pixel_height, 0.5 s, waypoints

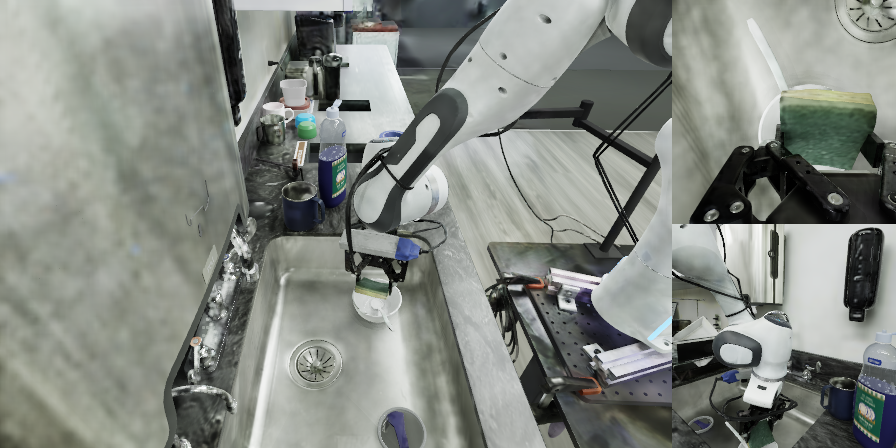R 88 642 573, -2 98 -21, -95 4 30, 71. Camera 736, 0 62 78, 100 0 0

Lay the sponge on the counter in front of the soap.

R378287105500501497460
